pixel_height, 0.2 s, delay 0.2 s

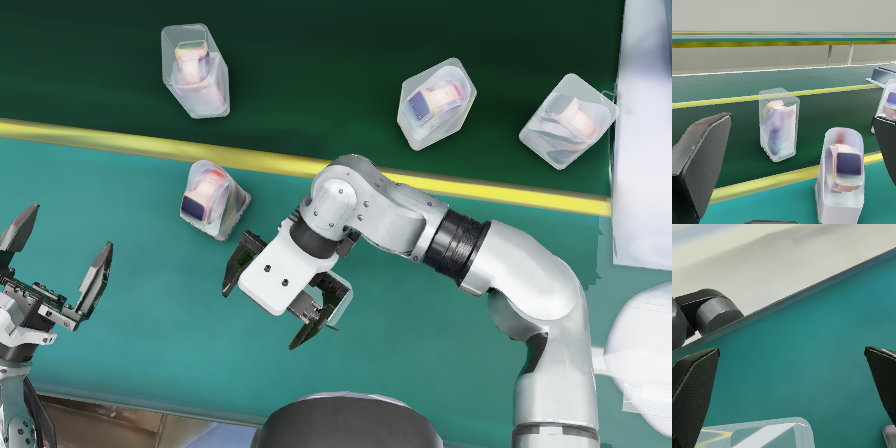R -104 724 20, -52 56 -64, -78 -1 63, 81. L -290 672 97, 46 -6 89, 89 -1 -46, 80. Camera 874, -4 99 15, 100 4 0

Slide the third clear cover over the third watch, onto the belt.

R294295154509493493501 L069233203500500500501
